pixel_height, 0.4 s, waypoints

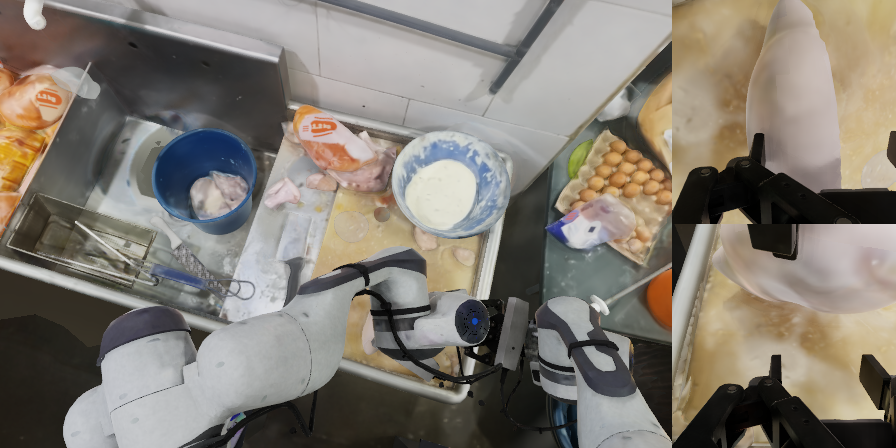R 271 1125 114, -73 64 23, 28 -3 96, 60. L 125 1102 142, -25 96 16, -82 -30 49, 88. Camera 1518, 0 95 30, 100 0 0

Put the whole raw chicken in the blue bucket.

R468330410498499502501 L393307411507498513499
